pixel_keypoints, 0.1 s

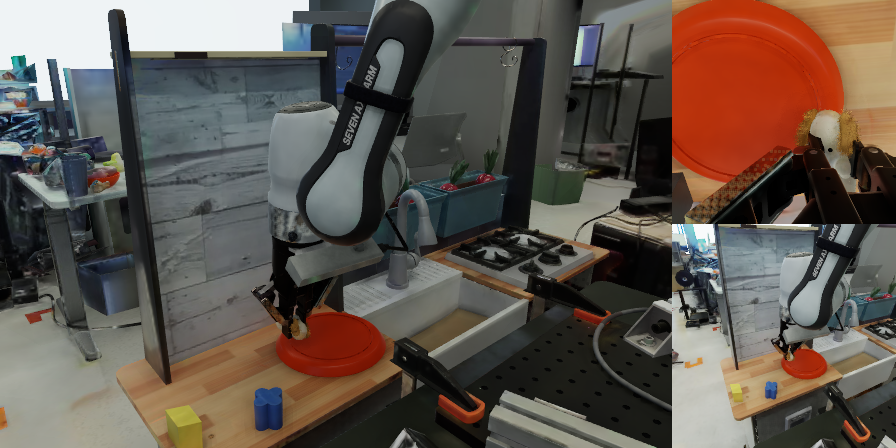R -66 161 756, -8 90 44, -80 21 -56, 21. Camera 454, 0 -95 -32

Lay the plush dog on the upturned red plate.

R477548514477644503467650519
